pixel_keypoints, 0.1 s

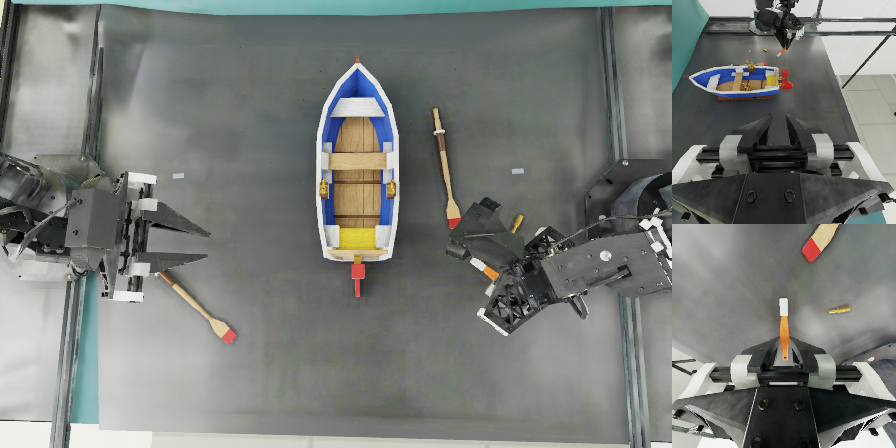R 258 91 765, 5 18 98, 62 -78 11, 14. L -176 26 650, 86 13 49, -5 98 -18, 22. Camera 816, -3 -18 -98

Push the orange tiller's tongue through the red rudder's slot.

R697583492665601494673585492 L260513500361558500364503501
